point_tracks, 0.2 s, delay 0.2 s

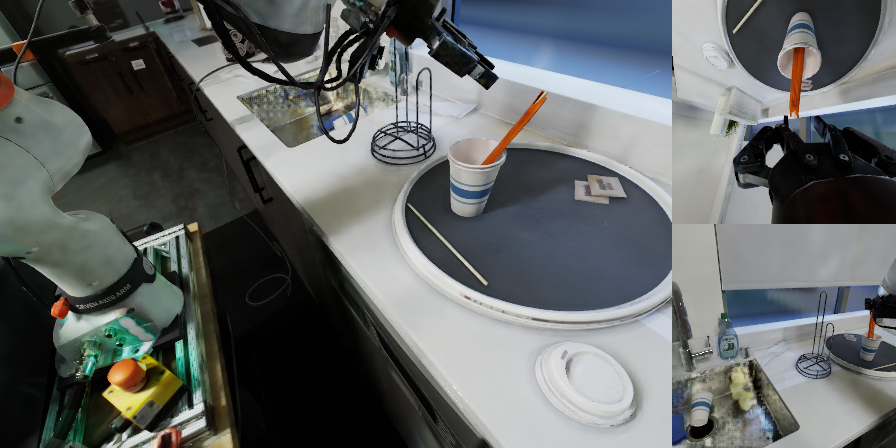R 217 -216 473, 83 53 16, 26 -63 73, 46. Camera 464, -16 -72 -68
0: (421.1, 21.0, 0.453)
1: (488.7, 80.9, 0.448)
2: (485.2, 67.3, 0.497)

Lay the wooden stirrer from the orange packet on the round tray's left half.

0: (435.9, 24.4, 0.457)
1: (508.0, 78.8, 0.442)
2: (505.7, 64.3, 0.489)
